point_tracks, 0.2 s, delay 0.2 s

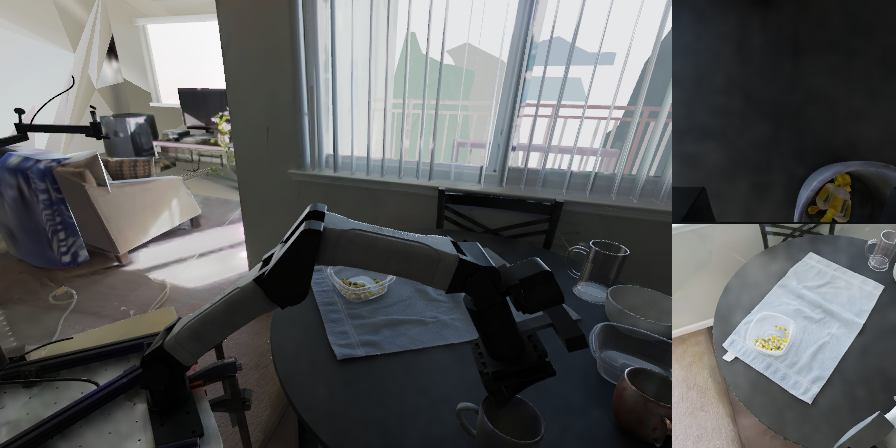R 263 280 574, 47 83 31, -12 41 -90, 33. Camera 587, 0 -92 -40
0: (470.0, 341.1, 0.536)
1: (490.6, 380.4, 0.598)
2: (500.1, 407.8, 0.550)

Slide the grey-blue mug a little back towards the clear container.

0: (471.5, 345.1, 0.539)
1: (491.2, 383.9, 0.601)
2: (501.0, 411.8, 0.552)
